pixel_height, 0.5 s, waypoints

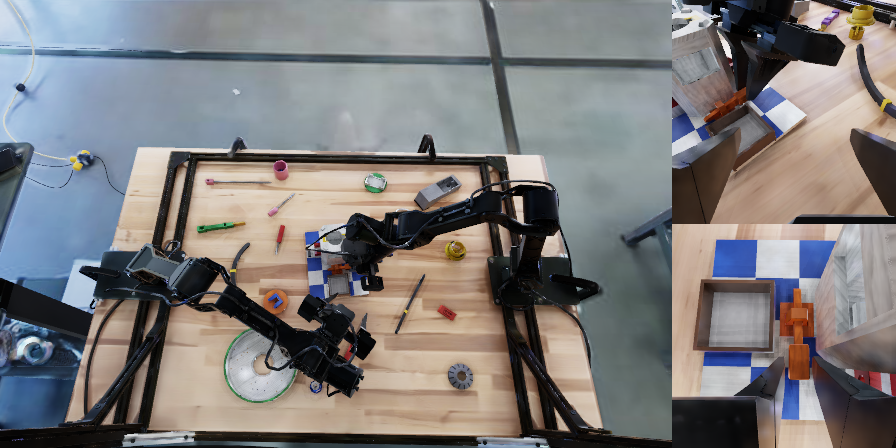R 51 994 345, -49 87 -7, -12 1 99, 18. L 39 957 226, 46 49 74, 82 7 -56, 79. Camera 1024, 1 91 42, 100 -1 0

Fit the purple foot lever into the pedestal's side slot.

R357263047500503499499 L349307068500500500501
